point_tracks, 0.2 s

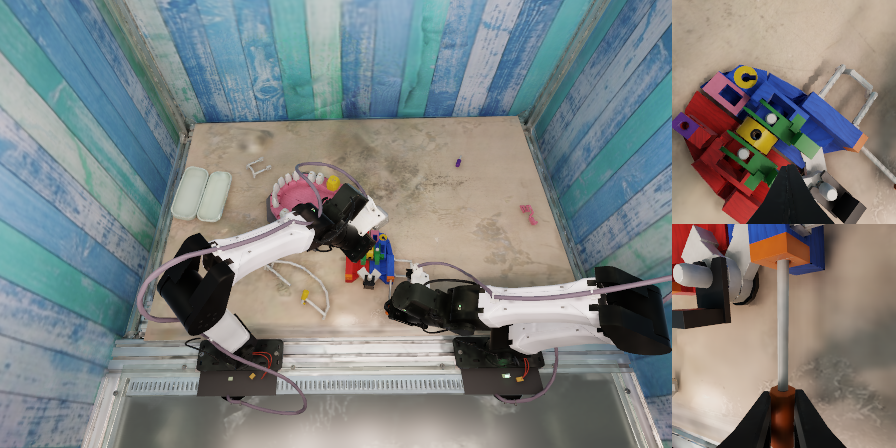R 133 201 908, -44 12 89, 86 36 37, 12. L 76 53 910, 53 26 81, 56 61 -56, 0. Camera 924, -2 -50 -86
0: (422.2, 310.7, 0.801)
1: (385.1, 304.6, 0.902)
2: (395.7, 308.2, 0.914)
10: (341.5, 234.3, 0.813)
11: (369.4, 248.5, 0.904)
12: (364.4, 243.3, 0.915)

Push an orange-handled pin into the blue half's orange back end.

0: (422.2, 310.7, 0.801)
1: (386.0, 304.8, 0.903)
2: (394.9, 307.9, 0.913)
10: (353.2, 220.3, 0.833)
11: (371.4, 237.2, 0.934)
12: (365.4, 233.0, 0.943)
